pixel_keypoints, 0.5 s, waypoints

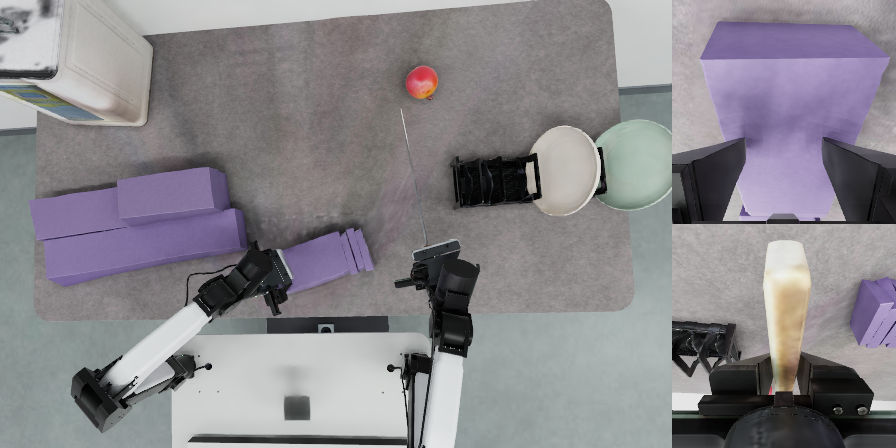R 202 71 905, -2 -46 89, -98 20 8, 19. L -125 118 998, 44 -6 90, -33 -94 9, 54. Camera 1059, -10 -7 -99

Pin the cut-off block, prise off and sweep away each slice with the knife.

R554660534549605532541609530 L418586503443549503453597503
